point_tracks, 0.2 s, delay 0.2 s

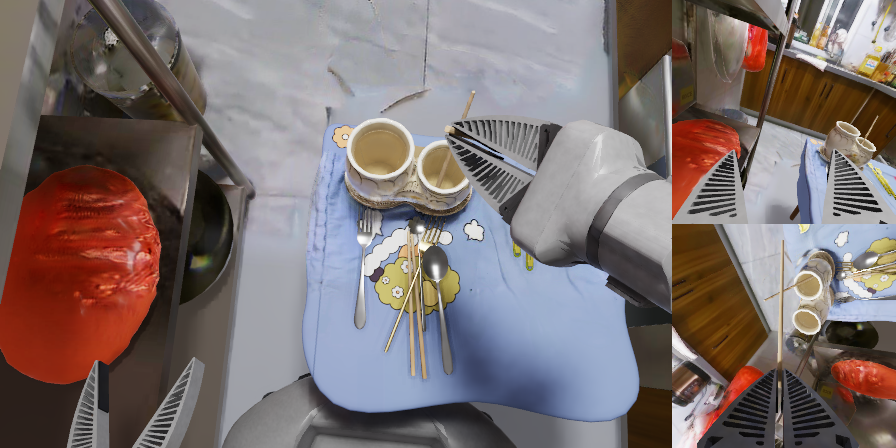R 117 -80 510, -43 -45 78, -37 88 30, 5. L -211 163 623, 12 -81 57, 93 -11 -35, 119. Camera 857, -7 -22 -97
0: (563.8, 189.1, 0.416)
1: (470.8, 123.8, 0.506)
2: (458.8, 149.4, 0.514)
10: (108.2, 486.6, 0.554)
11: (199.0, 369.0, 0.599)
12: (97.5, 371.1, 0.647)

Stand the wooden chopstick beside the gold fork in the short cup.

0: (604.2, 131.2, 0.411)
1: (492.9, 71.9, 0.493)
2: (479.2, 90.8, 0.496)
